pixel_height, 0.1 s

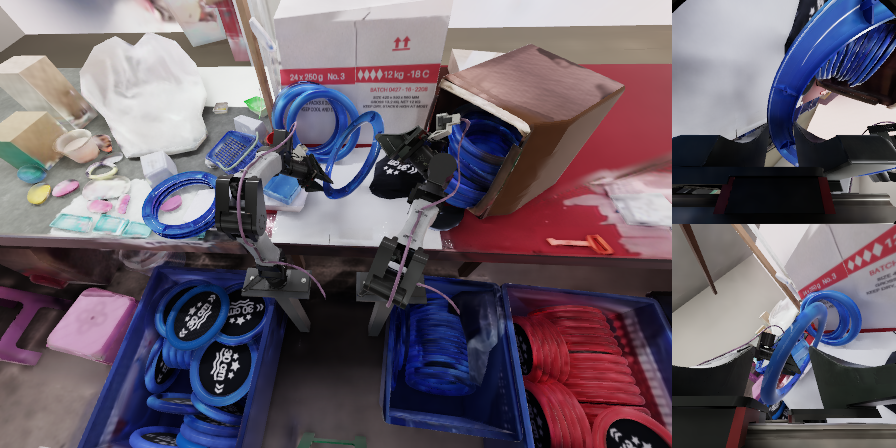R 123 502 588, -56 -25 79, 50 66 56, 86. L -59 714 612, 72 64 26, 62 -77 19, 38. Camera 866, -3 85 53, 100 4 0

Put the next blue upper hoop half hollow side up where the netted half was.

R401131381501514505501 L326197098494497536462
